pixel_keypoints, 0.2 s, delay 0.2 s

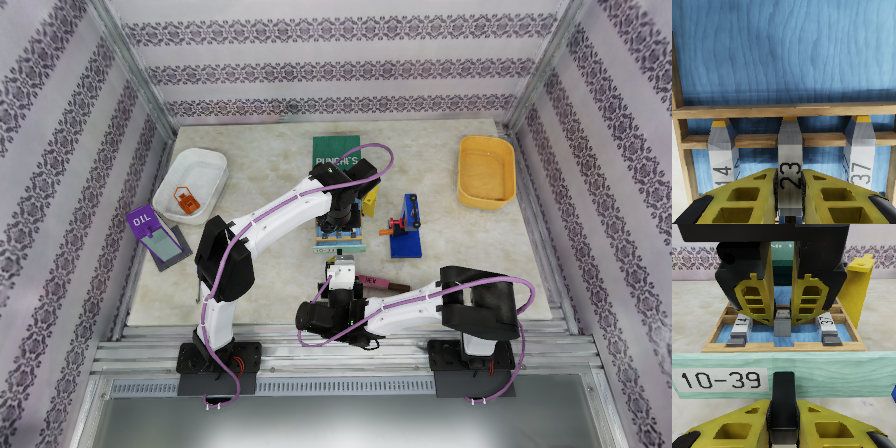R 9 88 894, -2 -77 64, 100 -3 -1, 12. L 7 4 930, 2 30 95, 100 -1 -2, 12. Camera 957, -2 -49 -87

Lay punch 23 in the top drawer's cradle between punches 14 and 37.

R505622500499555500508554500 L502497500507501506498502506
